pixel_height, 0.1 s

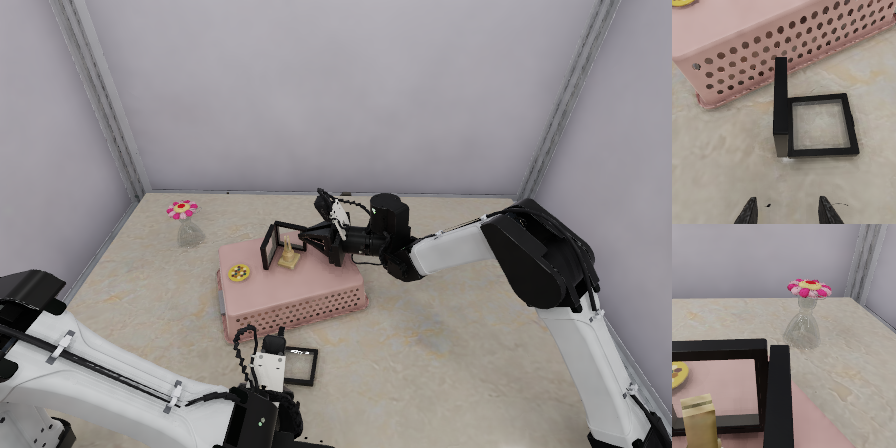R -57 516 587, -96 10 25, 24 -9 97, 10. L -94 574 283, 0 59 81, 99 13 -9, 35. Camera 650, 1 64 77, 100 -2 0

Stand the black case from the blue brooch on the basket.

R308236134497507497490 L269390076500500500499
